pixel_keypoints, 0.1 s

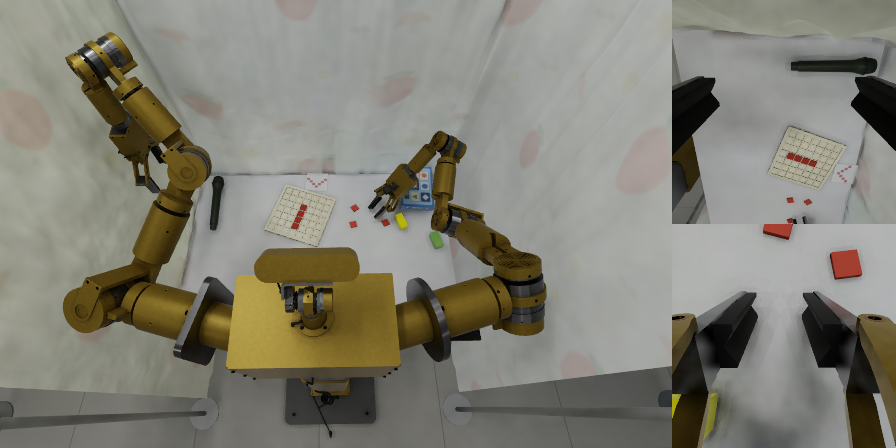R 153 -51 1391, -48 59 65, -45 -80 39, 35. L -514 -136 1039, -2 46 89, -4 -89 46, 91. Camera 1248, -1 -46 -89

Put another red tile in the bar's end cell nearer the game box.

R566458499551498493542479497 L307392500330409500323455500
